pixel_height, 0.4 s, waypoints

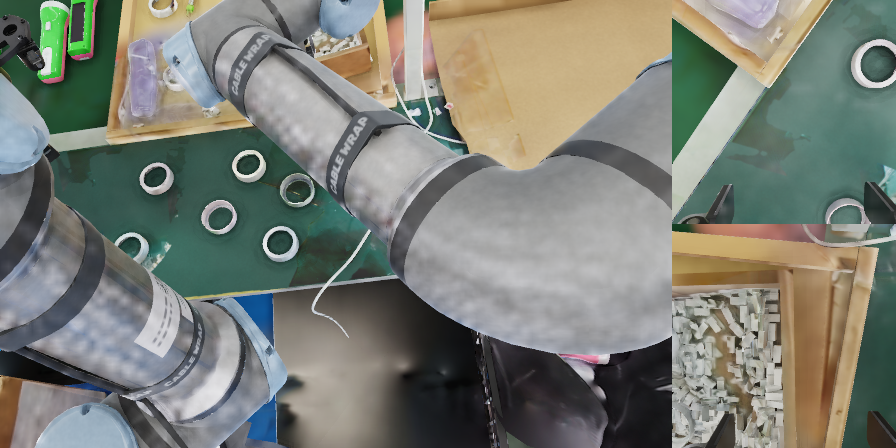R -138 661 578, -4 99 16, 21 16 -96, 88. L -533 640 448, 0 100 1, 65 0 -76, 88. Camera 763, -12 91 40, 99 13 0

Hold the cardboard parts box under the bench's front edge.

R308055094500500500500 L041140123
